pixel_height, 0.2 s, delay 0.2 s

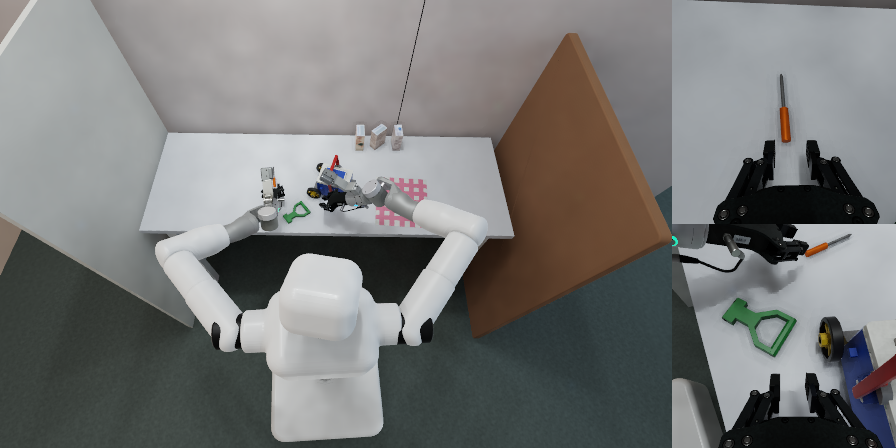R -37 1154 698, -68 67 29, 37 -3 93, 24. L -237 1195 792, -7 51 86, 100 1 8, 29. Camera 1245, 1 89 46, 100 -1 0

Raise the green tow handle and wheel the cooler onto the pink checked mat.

R312206070498477502499 L274185041501493499499
